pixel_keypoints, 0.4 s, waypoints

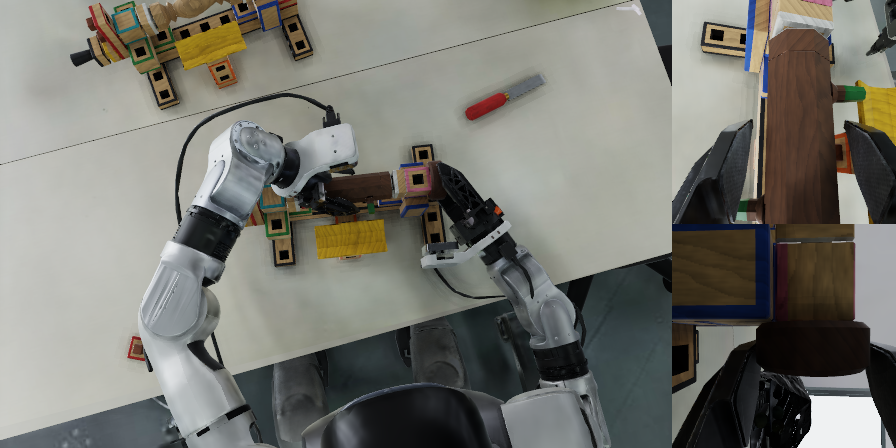R 138 -64 743, -59 -80 14, 0 -17 -99, 51. L 21 -45 739, 72 21 66, 11 91 -41, 52. Camera 834, 0 -17 -99

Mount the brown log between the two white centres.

R658537499596441511608416485 L445411500519488499513412501
